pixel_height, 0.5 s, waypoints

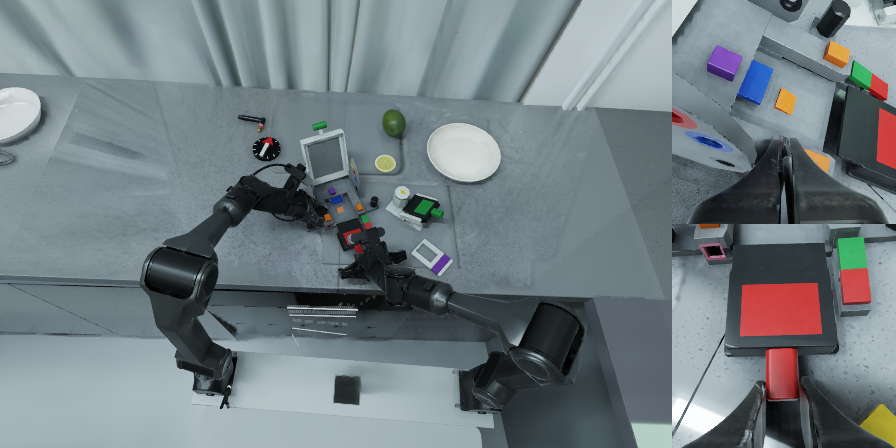R 69 860 369, -27 76 59, 93 6 35, 17. L -26 834 478, 69 69 21, 58 -36 -73, 0. Camera 873, 1 88 47, 100 -1 0

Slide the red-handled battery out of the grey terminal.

R360256017503496496483 L320212031499498502500
